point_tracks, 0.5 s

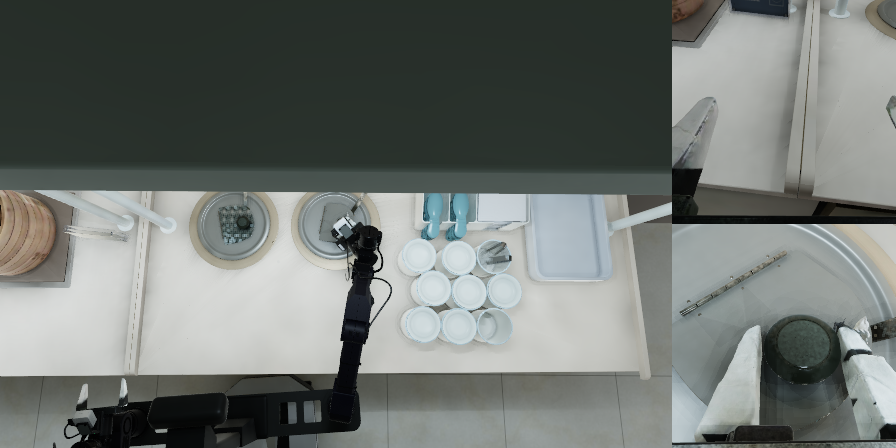R 20 -3 1447, -43 -60 68, 78 -62 -6, 44. L -659 455 1234, -10 -93 36, 99 -11 1, 101. Camera 1618, 0 -20 -98
0: (358.5, 245.8, 1.366)
1: (334.4, 229.0, 1.449)
2: (349.4, 217.1, 1.445)
10: (100.6, 430.2, 1.191)
11: (125.7, 381.5, 1.235)
12: (83.1, 386.2, 1.233)

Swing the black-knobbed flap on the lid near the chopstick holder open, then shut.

0: (363.8, 249.1, 1.401)
1: (337.8, 229.9, 1.468)
2: (350.6, 220.5, 1.471)
